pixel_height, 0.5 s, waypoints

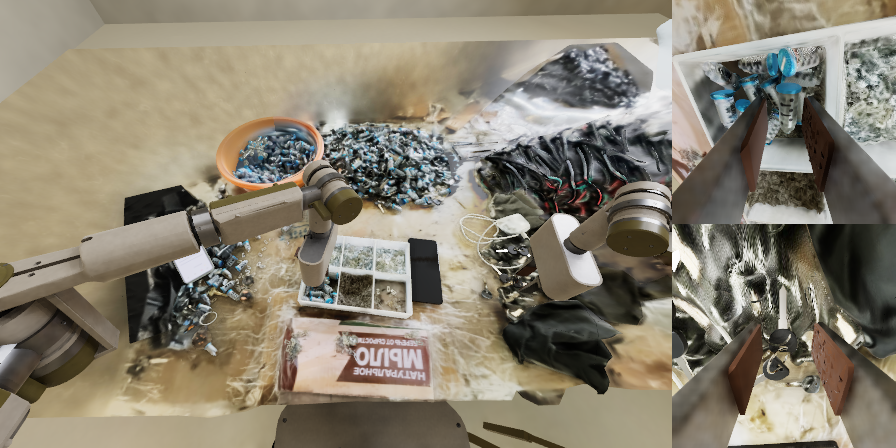R 445 578 216, 6 100 -3, -20 -2 -98, 36. L -43 581 229, -4 98 -17, 25 17 95, 24. Camera 627, -1 83 55, 100 1 0

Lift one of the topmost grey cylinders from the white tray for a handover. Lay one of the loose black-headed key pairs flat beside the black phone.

R523283036500500500464 L322279033500499500476
